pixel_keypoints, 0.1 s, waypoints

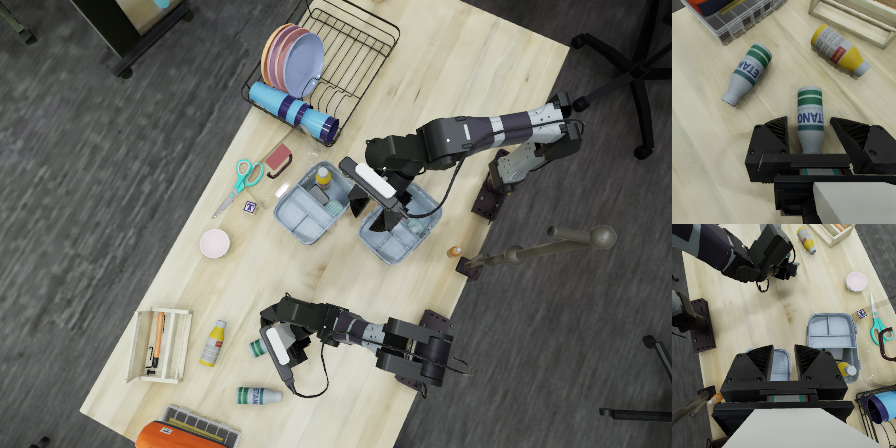R 63 -8 1001, -46 65 61, -75 -65 13, 36. L -169 305 1180, -67 45 58, -44 -88 17, 74. Camera 1244, -1 -19 -98

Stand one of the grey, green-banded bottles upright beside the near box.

R557437499537506500520484499 L465654504429649504444703503
